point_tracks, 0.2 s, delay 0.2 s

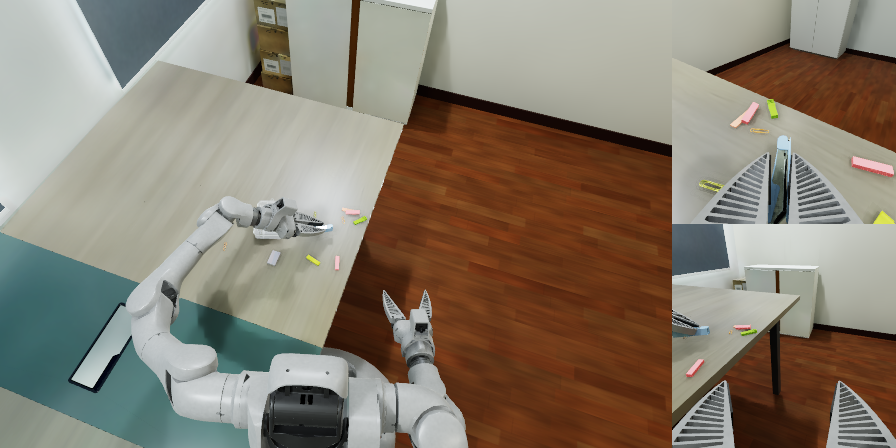R 204 210 1222, -3 -56 83, 100 0 3, 110. L -54 12 1405, 79 14 60, 25 82 -52, 20. Camera 1244, 2 -53 -85
0: (412.0, 325.6, 1.122)
1: (382.9, 294.9, 1.220)
2: (426.6, 294.7, 1.224)
10: (290.0, 222.5, 1.333)
11: (321.6, 232.3, 1.394)
12: (318.8, 222.6, 1.415)

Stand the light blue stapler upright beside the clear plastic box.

0: (411.9, 325.7, 1.122)
1: (382.5, 294.9, 1.220)
2: (426.9, 294.7, 1.224)
10: (276.0, 230.4, 1.345)
11: (307.8, 241.5, 1.401)
12: (306.6, 232.6, 1.420)
